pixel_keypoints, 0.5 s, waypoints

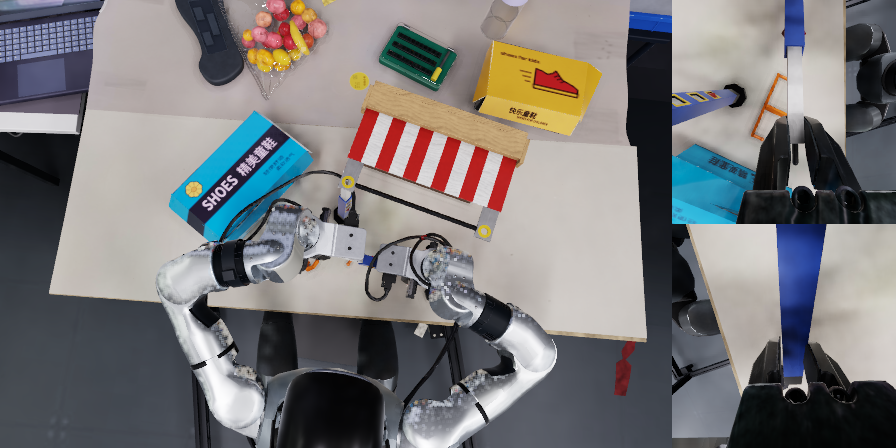R 135 92 853, -25 15 96, 21 -96 20, 18. L -15 46 785, 30 26 92, -20 96 -20, 12. Camera 919, 1 -19 -98

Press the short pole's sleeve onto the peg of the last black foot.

R599567500569581501572562498 L467515497489561495496517500
